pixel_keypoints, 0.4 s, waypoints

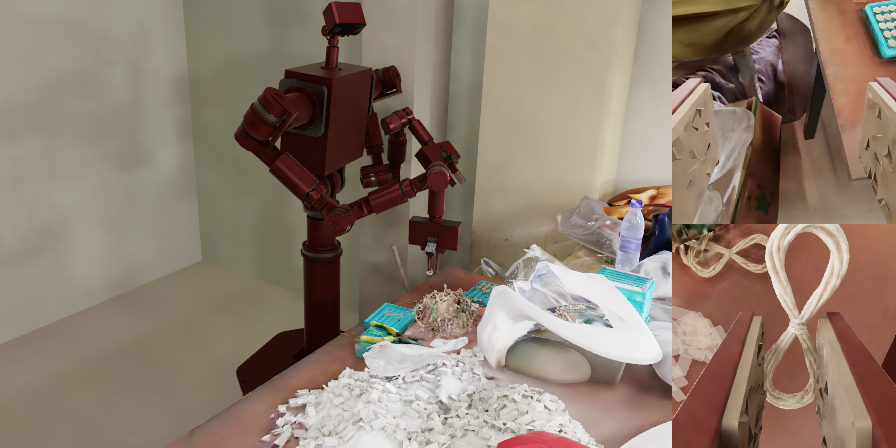R 281 124 1917, 1 94 34, -92 -13 38, 12. L 389 -139 2142, 53 79 -30, -73 24 -65, 37. Base. Head -34 57. Camera 863, 0 -94 -34

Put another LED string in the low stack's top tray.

R579540450581600454574598452 L598394500615438502624433499 B500500501 E501500
